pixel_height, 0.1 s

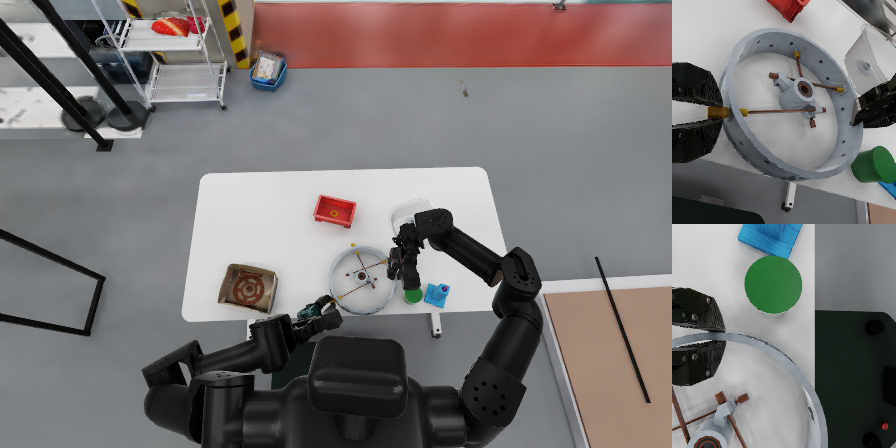R 229 1182 320, -1 98 -18, -100 -1 -3, 8. L 3 1185 232, 43 73 53, 40 37 -84, 12. Camera 1227, 1 91 41, 100 -2 0

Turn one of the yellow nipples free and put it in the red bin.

R396277045500500500492 L332303040516500508488
